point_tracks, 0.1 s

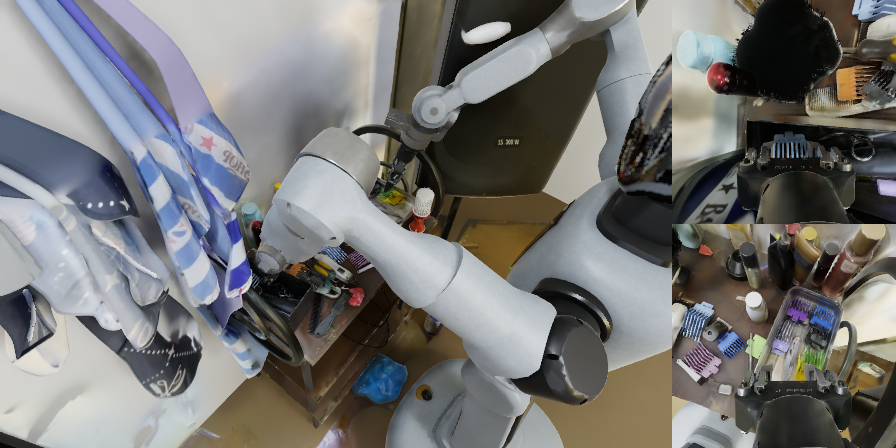R 153 -118 1121, -24 52 82, 33 -75 57, 46. L -220 135 1008, -41 34 85, 76 64 11, 49. Camera 917, 0 -64 -77
0: (403.7, 157.1, 1.022)
1: (385.1, 191.9, 1.102)
2: (390.7, 176.3, 1.140)
10: (264.1, 263.3, 0.906)
11: (263.2, 282.8, 1.011)
12: (242.7, 266.6, 1.004)

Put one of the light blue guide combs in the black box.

0: (403.7, 157.2, 1.022)
1: (385.0, 191.9, 1.102)
2: (390.7, 176.3, 1.140)
10: (262.2, 263.8, 0.918)
11: (259.3, 281.3, 1.022)
12: (243.3, 268.6, 1.016)
